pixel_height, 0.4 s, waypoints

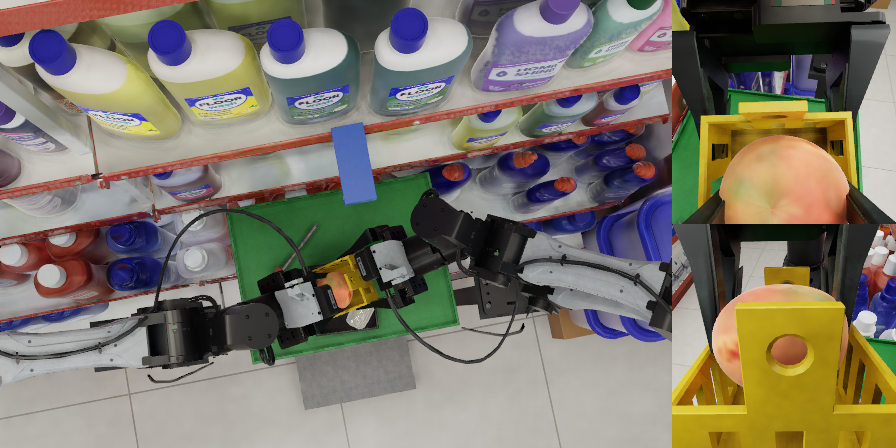R 28 1244 51, -84 42 -34, -37 1 93, 74. L -9 1219 33, 81 50 30, 35 0 -94, 48. Camera 1370, 0 99 11, 100 0 0

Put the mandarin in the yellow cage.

R356281126500500500459 L330292149500499499498
